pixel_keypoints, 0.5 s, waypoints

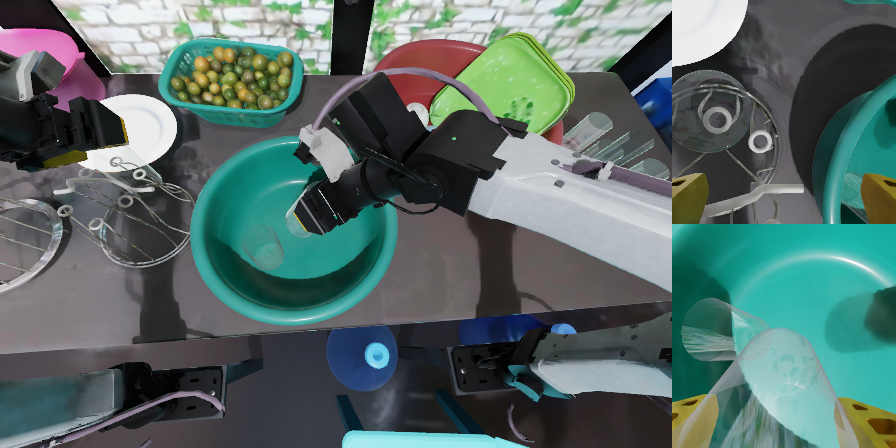R -29 -33 447, -61 17 78, 59 -56 58, 59. L -351 -115 404, 20 -3 98, 95 -22 -20, 77. Camera 570, 4 -40 -92

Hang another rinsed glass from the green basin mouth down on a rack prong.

R538427513455461428479444453 L140403437287358355267422459
